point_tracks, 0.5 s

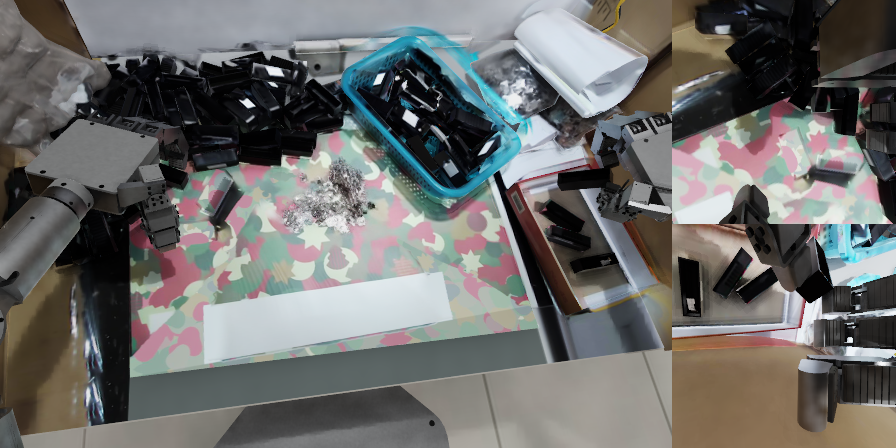R 413 -74 644, -3 17 99, -28 95 -17, 17, tips -59 -77 128, -64 -103 127, -35 -109 116, -6 -90 64. L -249 -28 587, 5 64 76, -31 -72 62, 121, tips -61 50 146, -92 187 128, -69 212 123, -11 105 33. Camera 655, 13 -36 -92
0: (674.7, 147.5, 0.526)
1: (612.1, 163.6, 0.647)
2: (608.0, 186.4, 0.641)
3: (-0.059, -0.077, 0.128)
4: (-0.064, -0.103, 0.127)
5: (-0.035, -0.109, 0.116)
6: (-0.006, -0.090, 0.064)
10: (116.5, 133.7, 0.495)
11: (153.0, 171.1, 0.631)
12: (157.7, 242.2, 0.543)
13: (-0.061, 0.050, 0.146)
14: (-0.092, 0.187, 0.128)
15: (-0.069, 0.212, 0.123)
16: (-0.011, 0.105, 0.033)

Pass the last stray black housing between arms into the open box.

0: (676.9, 146.2, 0.523)
1: (613.0, 162.8, 0.644)
2: (608.9, 185.2, 0.638)
3: (-0.060, -0.077, 0.128)
5: (-0.035, -0.108, 0.116)
10: (122.4, 143.5, 0.515)
11: (156.0, 177.8, 0.652)
12: (160.2, 248.8, 0.561)
13: (-0.061, 0.051, 0.146)
14: (-0.091, 0.187, 0.128)
